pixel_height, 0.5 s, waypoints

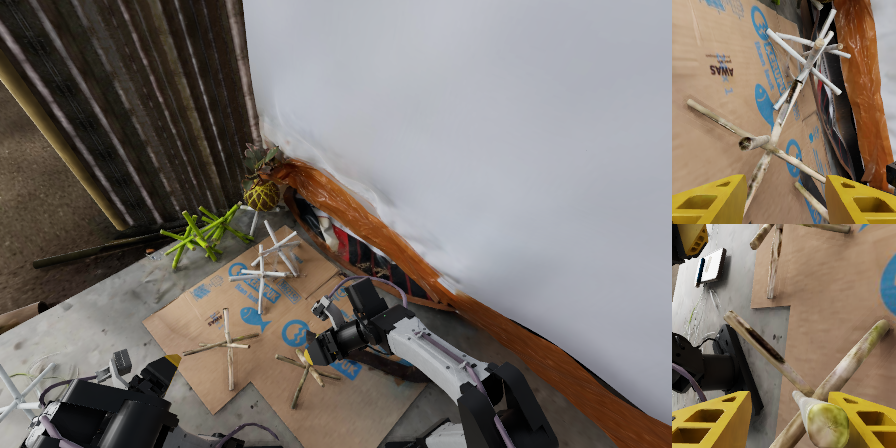R -31 758 257, -80 58 -14, 41 70 59, 39. L -337 755 225, 41 32 86, 44 -89 12, 39. Camera 887, 2 77 64, 100 -3 0

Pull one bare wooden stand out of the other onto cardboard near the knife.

R322348145499500500501 L173365131500500500501
